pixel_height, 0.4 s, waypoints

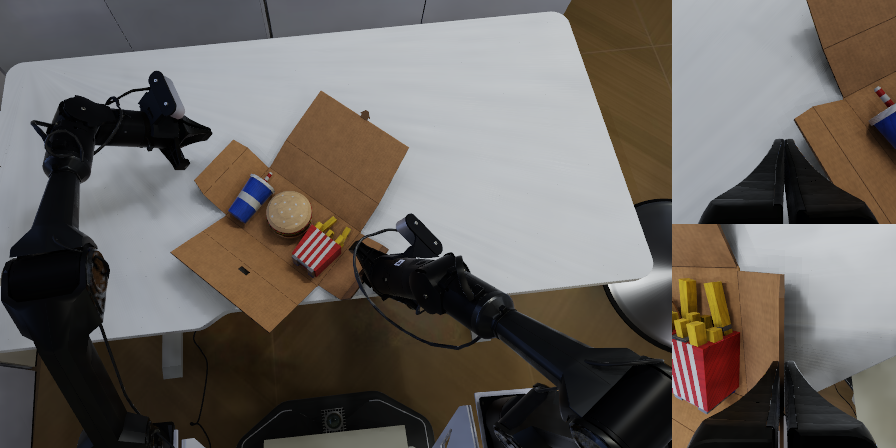R 44 815 221, -38 88 29, 69 48 -54, 2. L -245 766 464, 62 70 35, 44 6 -89, 0. Camera 854, -1 93 36, 100 1 0

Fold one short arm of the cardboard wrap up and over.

R366271045501507502498 L202133088500500500500
